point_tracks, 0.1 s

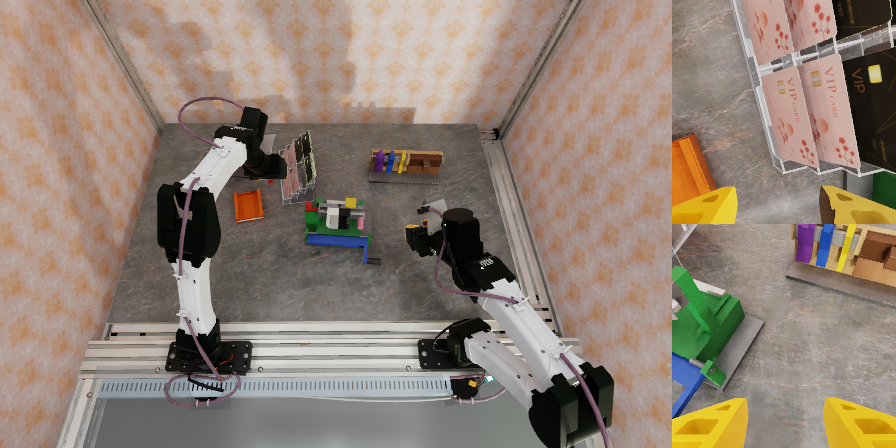R 204 6 898, -30 -38 88, 94 -30 19, 38. L -178 -139 1040, 21 19 96, 98 -2 -21, 41. Camera 953, 1 -49 -87
0: (447.2, 247.6, 0.793)
1: (408.8, 230.0, 0.892)
2: (430.0, 222.9, 0.904)
10: (255.5, 159.5, 0.925)
11: (283.5, 174.4, 1.033)
12: (263.4, 175.4, 1.046)

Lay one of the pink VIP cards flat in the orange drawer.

0: (447.2, 247.6, 0.793)
1: (409.0, 229.9, 0.892)
2: (429.8, 222.9, 0.903)
10: (258.7, 159.1, 0.930)
11: (286.4, 172.9, 1.039)
12: (266.7, 173.8, 1.052)
